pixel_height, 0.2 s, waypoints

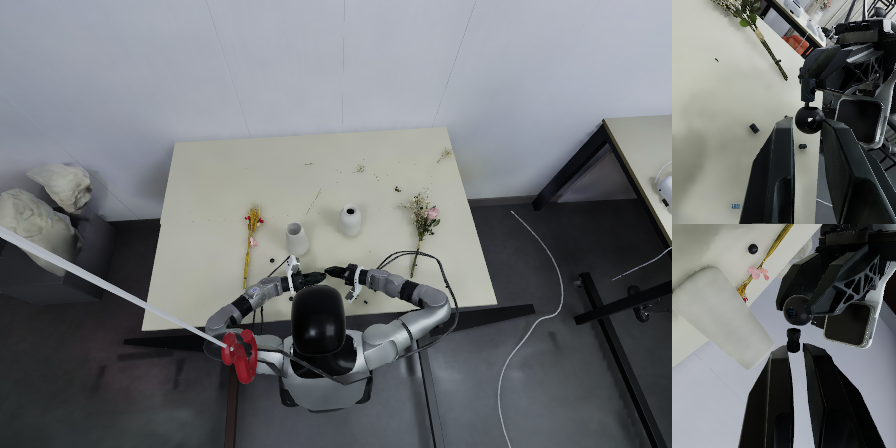R -26 1034 372, -93 26 27, -37 -67 -64, 6. L -48 1052 357, 96 9 25, 25 -63 -74, 14. Camera 1160, 0 89 46, 100 0 0

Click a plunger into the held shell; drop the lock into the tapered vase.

R328270127500500500494 L322276108500500500486
